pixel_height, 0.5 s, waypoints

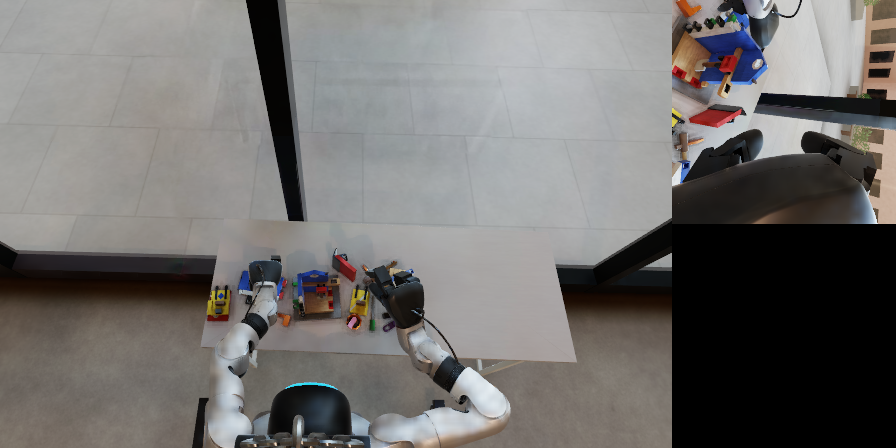R 91 840 291, -62 46 64, -27 -89 38, 35, tips -21 65 130, -22 106 124, -51 43 53. L -162 1084 361, 0 100 0, 18 0 98, 85, tips 23 27 127, 23 121 127, 47 33 51. Camera 1110, 1 89 45, 100 -2 0

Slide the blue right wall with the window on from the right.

R372279270500500500505t500501500i500499500 L272287005499499500506t500501500i500500500
